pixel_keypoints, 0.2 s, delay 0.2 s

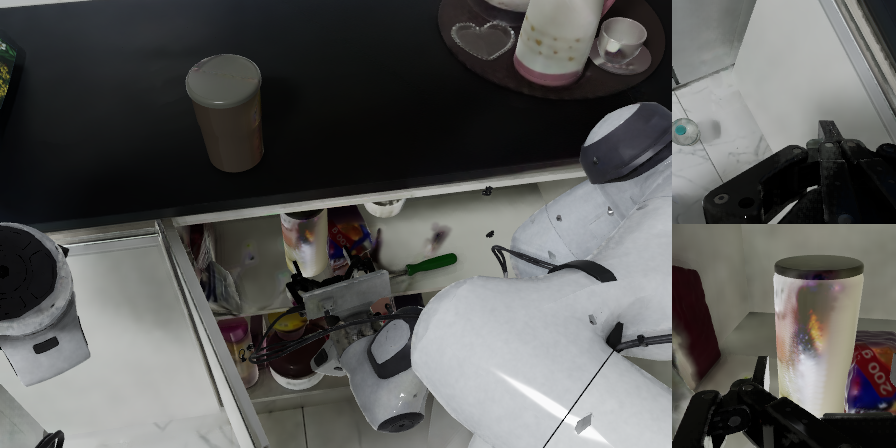R -28 55 1158, -34 -65 68, 94 -28 20, 88. L -356 91 796, -34 16 93, 33 -90 28, 0. Camera 1096, -1 -60 -80

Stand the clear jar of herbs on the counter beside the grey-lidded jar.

R506613507452552506511525506 L195604500
